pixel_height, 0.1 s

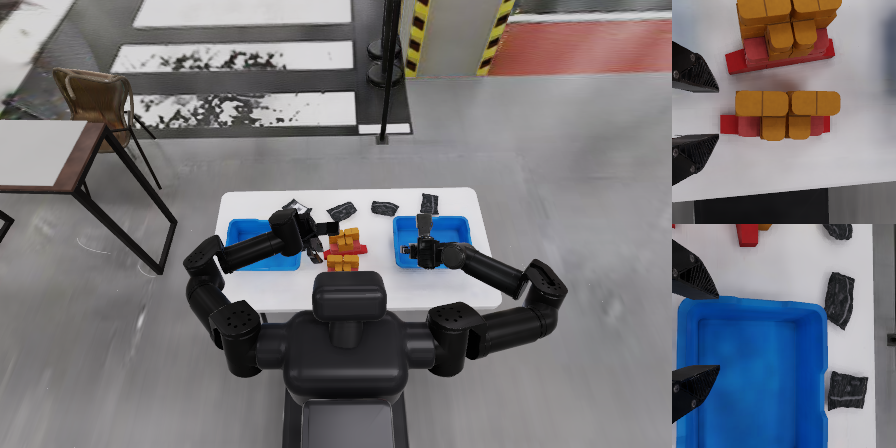R 267 1255 645, 0 86 51, 100 0 0, 60. L -89 1263 624, 26 97 -1, -3 0 -100, 37. Camera 1437, -2 86 52, 100 2 0

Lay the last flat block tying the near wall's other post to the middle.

R414249182500500500499 L312255190501501499501
